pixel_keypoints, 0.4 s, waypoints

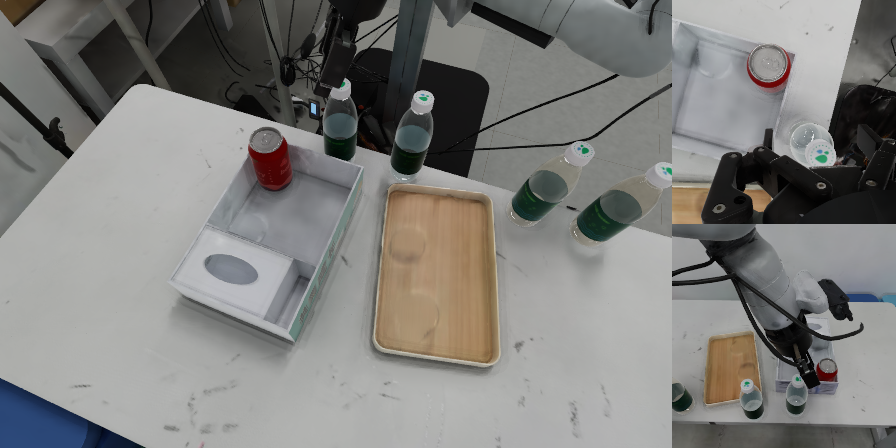R -18 -219 540, -33 42 85, 6 -89 46, 78. Camera 595, 0 -46 -89

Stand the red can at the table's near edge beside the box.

R454188481439345487448265493
